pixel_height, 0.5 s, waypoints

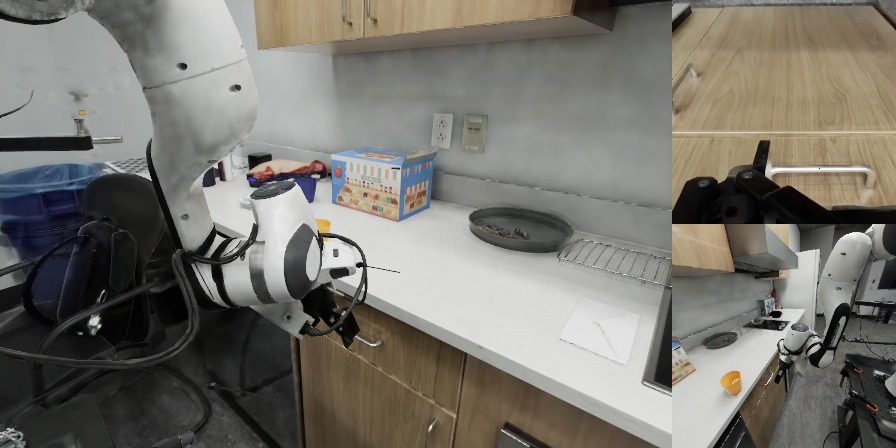R -14 470 601, 23 94 24, -72 0 69, 88. Camera 599, -1 36 93, 100 1 0

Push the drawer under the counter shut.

done
